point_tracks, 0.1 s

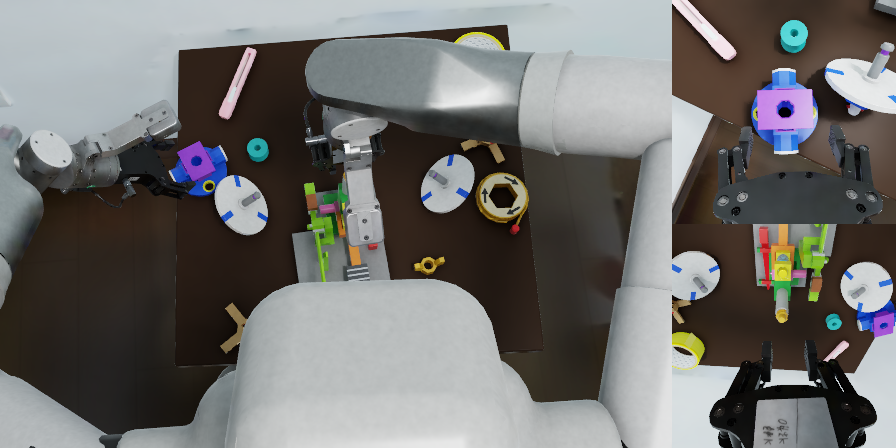R 13 -80 1088, -1 22 98, -98 18 -5, 29. L -247 -90 1285, 55 -7 84, 48 84 -25, 68. Camera 1291, 0 -28 -96
0: (348.0, 132.7, 0.971)
1: (364.5, 159.2, 1.089)
2: (327.5, 165.6, 1.087)
10: (115.1, 166.5, 1.184)
11: (187.5, 189.6, 1.274)
12: (162.6, 142.2, 1.295)

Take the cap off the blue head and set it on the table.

0: (367.6, 131.1, 0.966)
1: (383.4, 156.4, 1.085)
2: (345.9, 163.2, 1.083)
10: (117.0, 163.1, 1.187)
11: (188.9, 186.9, 1.277)
12: (163.2, 139.1, 1.299)
